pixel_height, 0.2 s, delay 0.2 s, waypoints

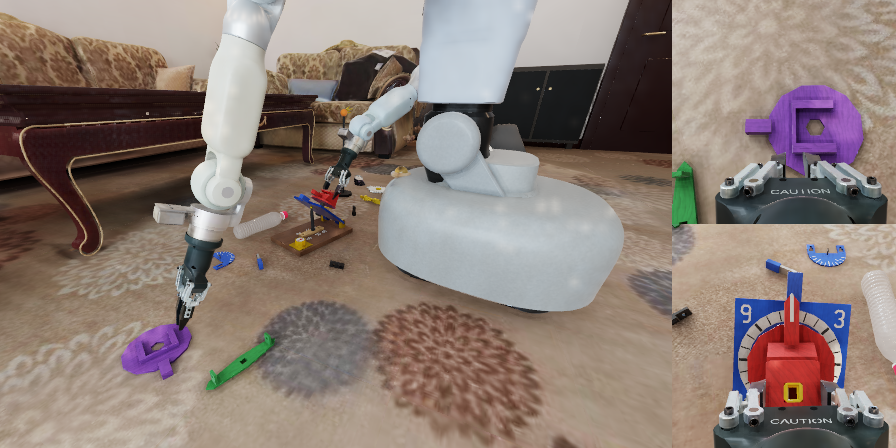R -29 331 1010, -43 79 -44, -75 -4 66, 52. L -319 415 438, -32 91 -28, -66 0 75, 19. Camera 474, 0 41 91, 100 0 0

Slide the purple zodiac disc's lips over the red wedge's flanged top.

R327200130500499500459 L181323059501500500499
